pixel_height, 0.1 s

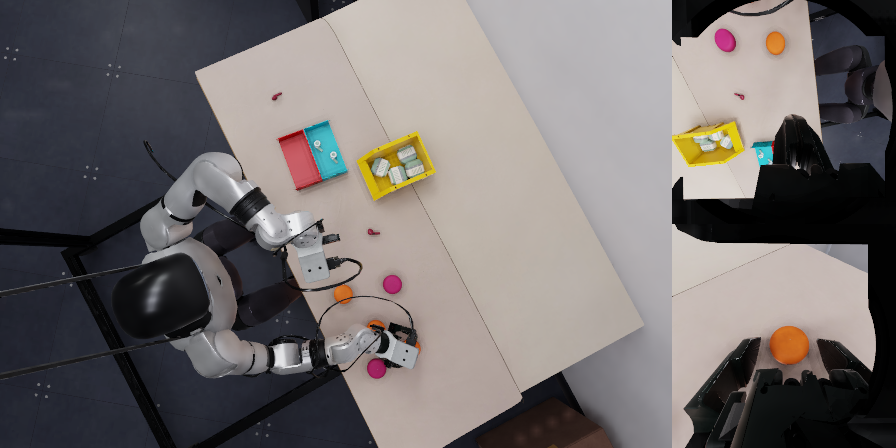R 187 1050 -227, 75 62 -26, -32 -1 -95, 67. L -48 873 25, 9 98 -19, -97 4 -26, 0. Camera 1077, 0 100 8, 100 0 0

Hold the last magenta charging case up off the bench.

R405351051501496500501 L313247204500500500500
